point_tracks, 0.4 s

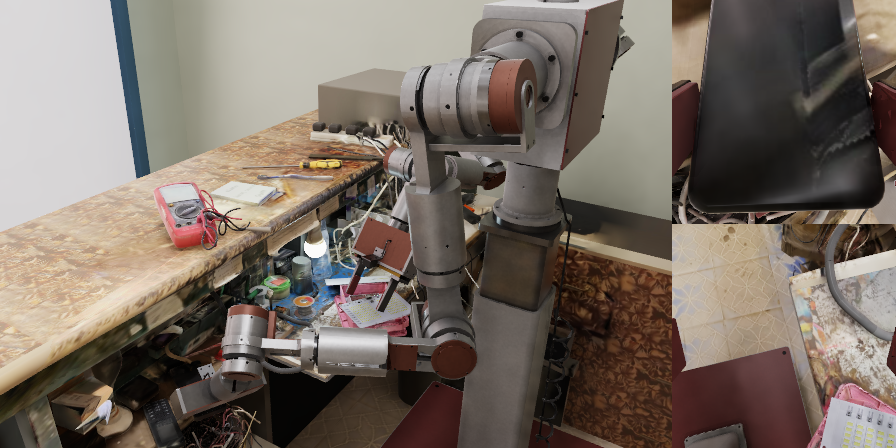R 64 154 1263, -42 91 -1, -67 -30 67, 84. L -252 343 1159, -37 40 84, 85 -21 48, 67. Camera 824, 0 -91 -42
0: (390.1, 245.3, 1.264)
1: (384.3, 306.6, 1.228)
2: (349.5, 287.7, 1.298)
10: (218.5, 390.1, 1.058)
11: (227.1, 393.1, 1.180)
12: (184.1, 408.7, 1.138)

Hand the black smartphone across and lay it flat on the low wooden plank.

0: (390.9, 247.1, 1.264)
1: (385.4, 308.5, 1.228)
2: (350.5, 289.6, 1.298)
10: (218.6, 390.4, 1.059)
11: (230.8, 392.0, 1.184)
12: (180.2, 410.5, 1.135)
